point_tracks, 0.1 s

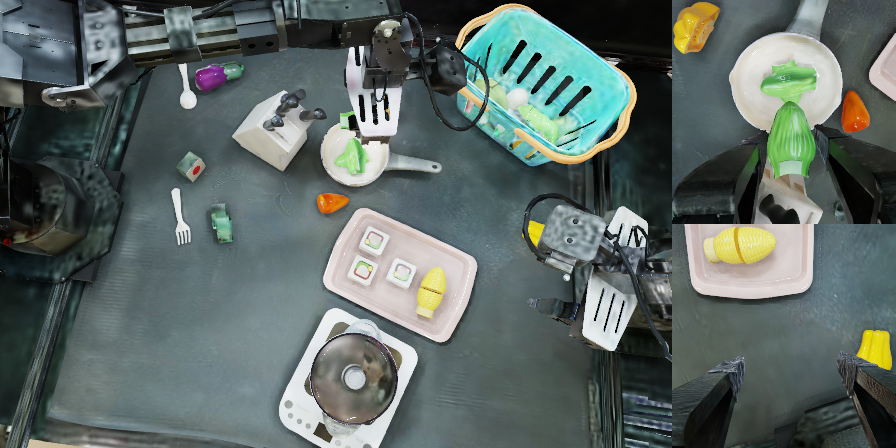R 267 70 551, -33 11 94, 43 -87 25, 62. L 37 -152 632, 0 26 96, 7 96 -26, 30. Camera 699, 1 -26 -96
0: (637.3, 280.1, 0.438)
1: (534.7, 307.9, 0.540)
2: (554.5, 250.5, 0.561)
10: (367.2, 71.2, 0.516)
11: (362.5, 136.2, 0.626)
12: (359.7, 105.6, 0.639)

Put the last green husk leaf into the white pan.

0: (637.5, 280.3, 0.438)
1: (534.8, 308.1, 0.540)
2: (554.7, 250.5, 0.561)
10: (363.6, 103.3, 0.578)
11: (359.0, 156.6, 0.688)
12: (356.9, 130.3, 0.700)
